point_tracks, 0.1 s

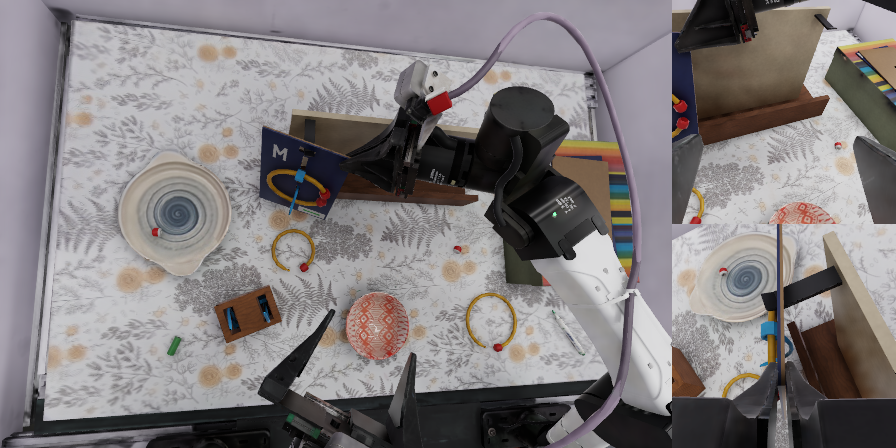R 18 -84 481, -96 -21 19, 27 -88 40, 4. L 35 126 385, 45 -88 17, 89 44 -11, 93. Camera 702, 19 -12 -97
0: (441.6, 177.0, 0.459)
1: (347.0, 167.7, 0.477)
2: (351.7, 153.0, 0.486)
10: (316.5, 454.8, 0.364)
11: (417.8, 368.6, 0.379)
12: (321.2, 318.0, 0.391)

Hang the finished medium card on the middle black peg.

0: (445.9, 184.3, 0.448)
1: (349.0, 176.2, 0.467)
2: (352.5, 163.5, 0.475)
